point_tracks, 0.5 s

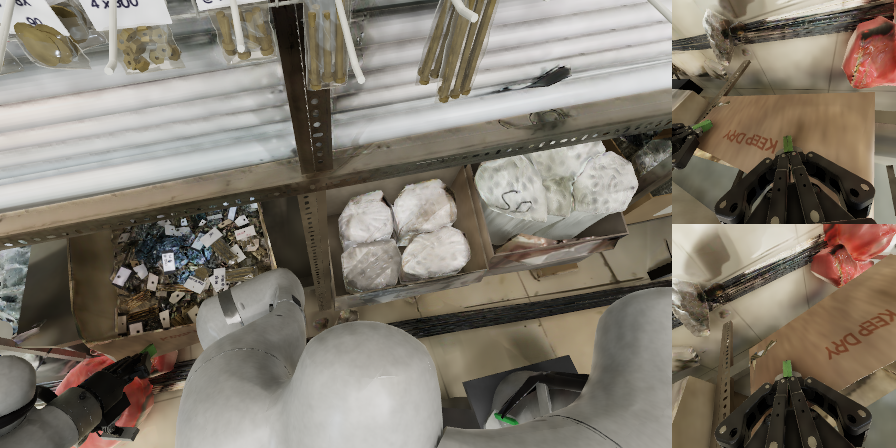R -217 241 867, -28 0 96, -95 -15 -27, 0. L -437 298 838, 27 -29 92, -92 20 33, 0. Camera 1002, 0 -44 -90
0: (249.0, 338.2, 0.751)
1: (251.0, 323.5, 0.869)
2: (242.7, 322.9, 0.864)
10: (106.5, 387.0, 0.728)
11: (147.1, 351.2, 0.841)
12: (153.7, 350.5, 0.835)

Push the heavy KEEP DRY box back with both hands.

0: (249.3, 339.9, 0.752)
1: (251.2, 324.1, 0.870)
2: (242.8, 323.5, 0.865)
10: (106.9, 388.9, 0.728)
11: (147.1, 352.3, 0.841)
12: (153.5, 351.5, 0.835)
